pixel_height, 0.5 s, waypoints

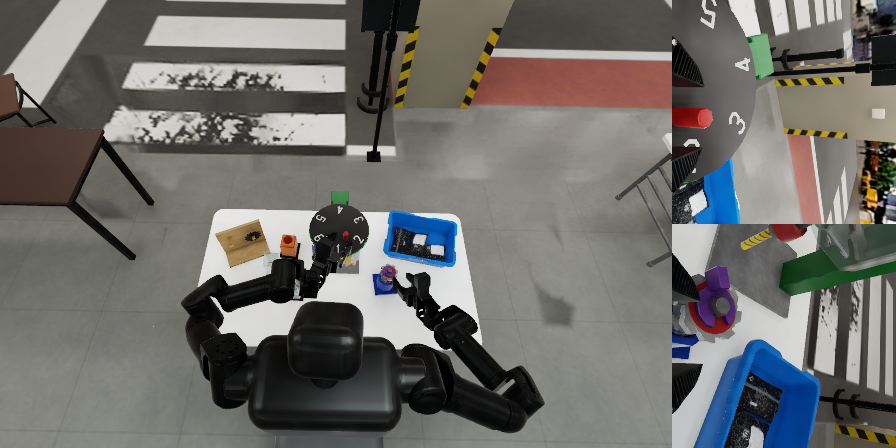R 270 1300 517, -29 55 78, 95 7 30, 49. L 33 1103 585, 41 35 84, 90 -1 -44, 48. Camera 1473, 1 86 51, 100 -1 0

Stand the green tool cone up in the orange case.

R355273206552461523501 L342239370500500500501
